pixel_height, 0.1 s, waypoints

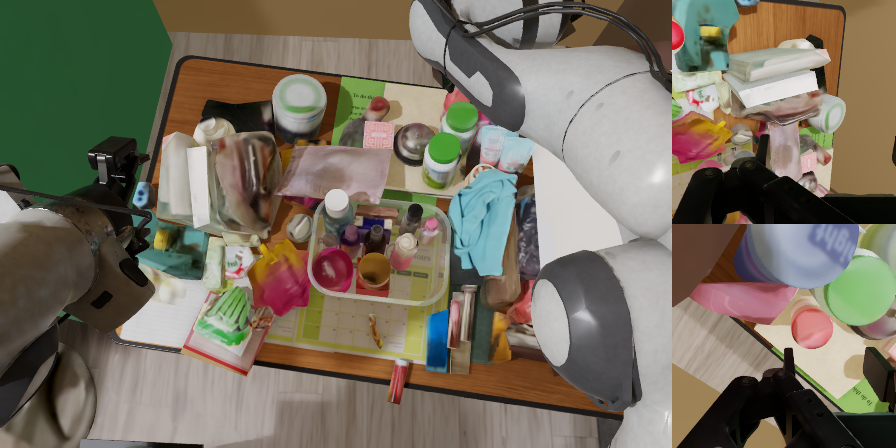R 209 863 518, 2 100 -4, -82 0 -57, 54. L -231 662 241, 7 82 57, 9 -57 82, 87. Camera 1034, 0 96 29, 100 0 0

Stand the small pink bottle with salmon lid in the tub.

R464075171499500500499 L142194370500499501501
